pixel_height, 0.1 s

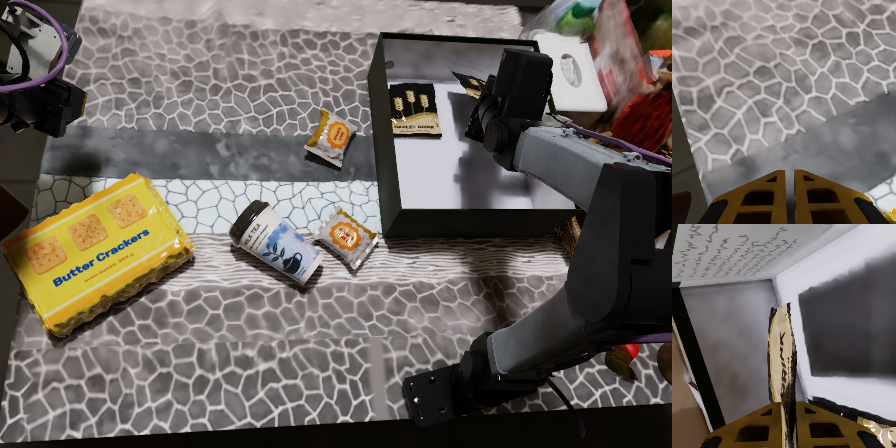R 347 626 490, 28 63 73, -21 78 -59, 2. L -294 588 413, 27 74 62, 92 -1 -39, 0. Camera 730, 12 92 37, 99 -13 0

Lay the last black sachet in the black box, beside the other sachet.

R492106086506508497498 L074096142500500500500
